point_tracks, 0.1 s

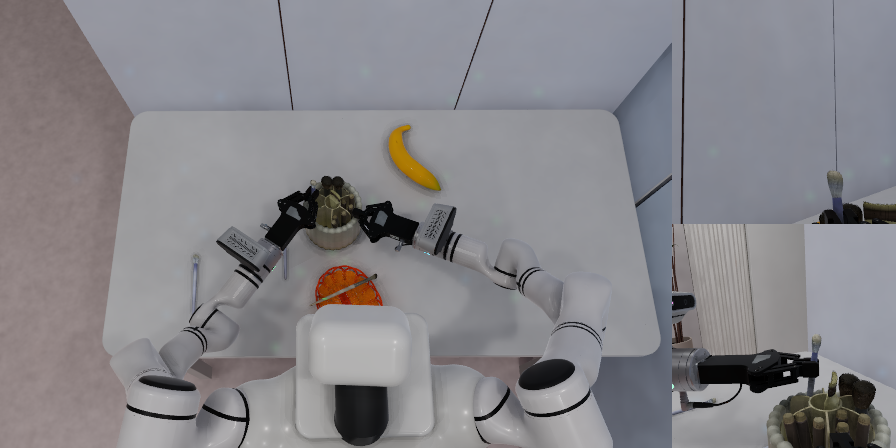R 42 -23 1229, -87 -32 38, 45 -84 32, 0. L -47 -64 1213, 57 -78 27, 82 51 -25, 7. Camera 1269, 0 -35 -94
0: (409.2, 231.8, 1.183)
1: (354.1, 217.1, 1.225)
2: (358.3, 209.1, 1.232)
10: (277.9, 238.4, 1.180)
11: (318.2, 195.9, 1.210)
12: (307.5, 189.3, 1.217)

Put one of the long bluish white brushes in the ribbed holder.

0: (409.2, 232.7, 1.184)
1: (354.4, 218.2, 1.229)
2: (358.6, 210.2, 1.235)
10: (280.6, 239.9, 1.186)
11: (319.6, 196.8, 1.216)
12: (311.7, 191.9, 1.221)
